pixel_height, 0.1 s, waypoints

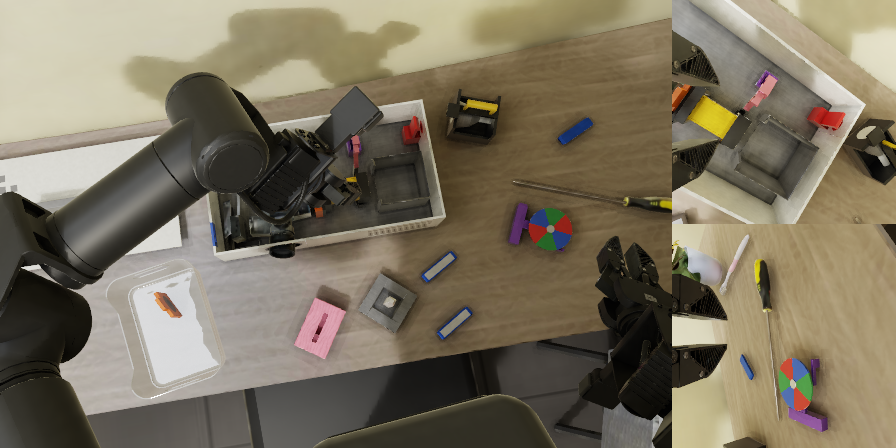R 411 841 105, 25 71 67, -94 0 35, 24. L 4 864 220, 28 94 21, 67 -4 -74, 50. Camera 990, 0 99 17, 100 0 0

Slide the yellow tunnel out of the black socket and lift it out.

R619249149500501501500 L337179123499519505499
